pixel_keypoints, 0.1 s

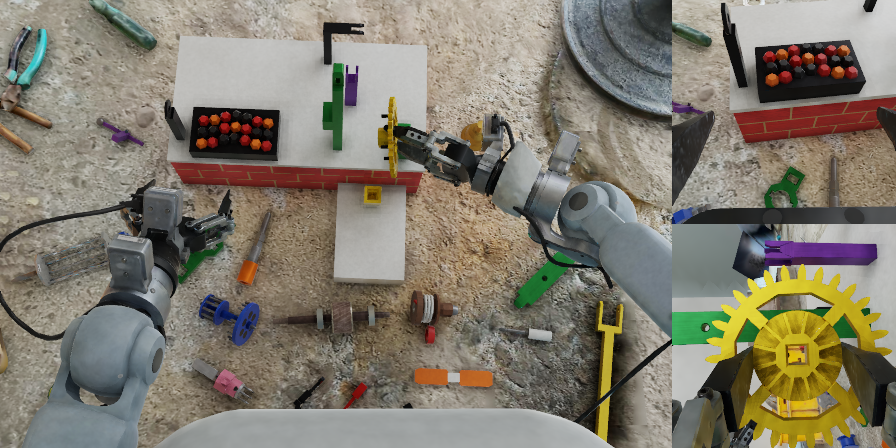R 79 -121 1057, -89 -38 25, 16 26 95, 56. L -193 -52 1021, 13 -63 77, 99 13 -6, 101. Camera 1201, 0 -26 -97

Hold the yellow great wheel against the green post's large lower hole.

R634410507554355522556369485
